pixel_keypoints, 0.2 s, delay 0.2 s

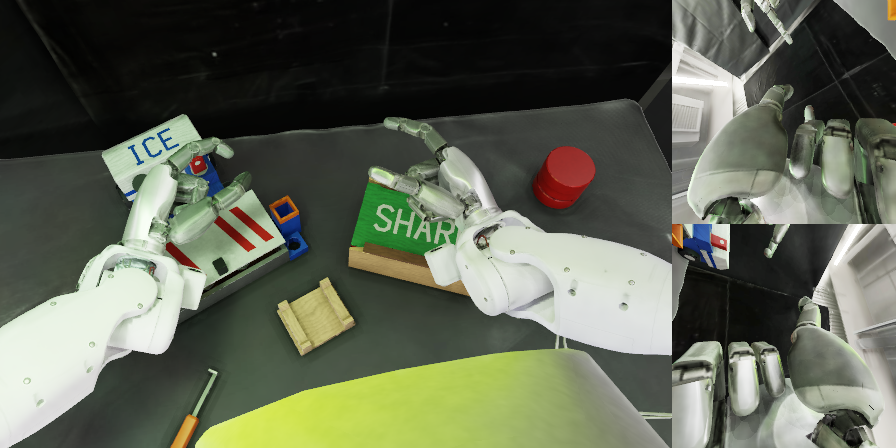R 58 -85 693, -97 -25 5, -20 64 -74, 95, tips -62 -41 198, -63 -157 198, -25 -78 96, -5 -80 91, 14 -87 81. L -127 -71 677, 82 -40 41, -56 -68 48, 36, tips -48 73 197, -47 118 197, -26 76 99, -5 79 94, 13 84 83. Camera 784, 0 -44 -90

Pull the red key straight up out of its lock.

L305439463389387492409441500
